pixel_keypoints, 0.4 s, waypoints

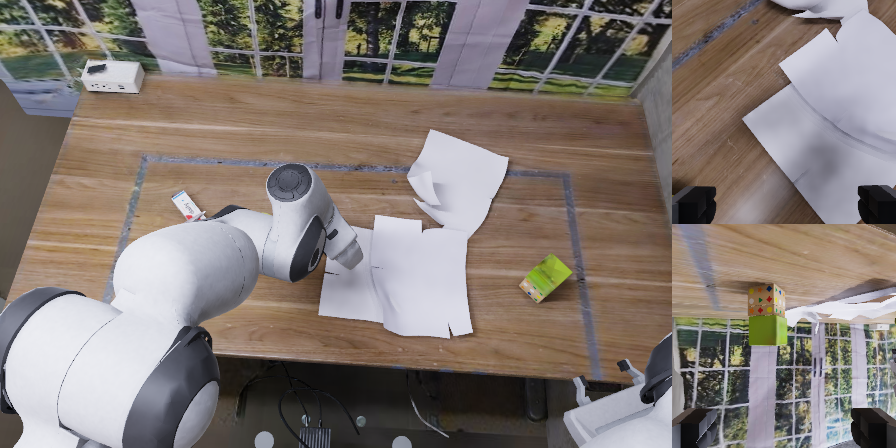R 481 271 968, -32 -85 41, -95 29 -14, 76. L -19 22 1073, 18 30 94, 67 66 -34, 78. Camera 1128, 0 -44 -90

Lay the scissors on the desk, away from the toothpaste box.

R802825500789710501741738500 L380491504416544505389497502
